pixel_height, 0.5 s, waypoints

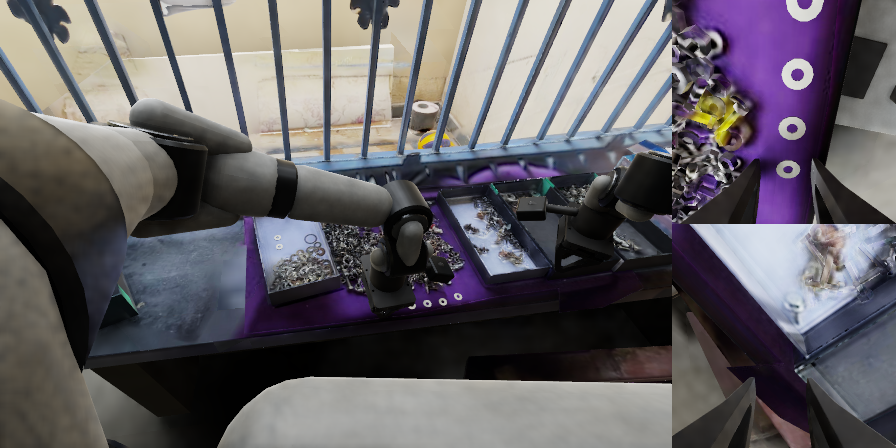R 410 475 365, 0 100 1, 47 -1 88, 32. L 85 537 309, 0 100 1, 20 1 -98, 32. Base. Camera 549, 0 72 69, 100 -1 0

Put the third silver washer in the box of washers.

R562261074500500500499 L381306012499499500476 B500500500
